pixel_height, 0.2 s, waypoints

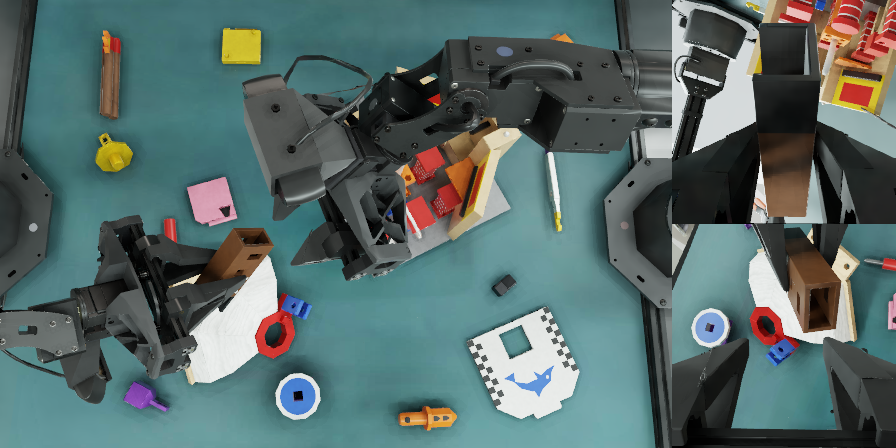R -26 516 100, -57 74 -35, -36 16 92, 42. L -96 585 74, 81 51 29, -48 29 83, 23. Camera 784, 3 98 21, 100 -3 0

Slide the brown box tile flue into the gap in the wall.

R291235269500500500501 L231282206519515499477
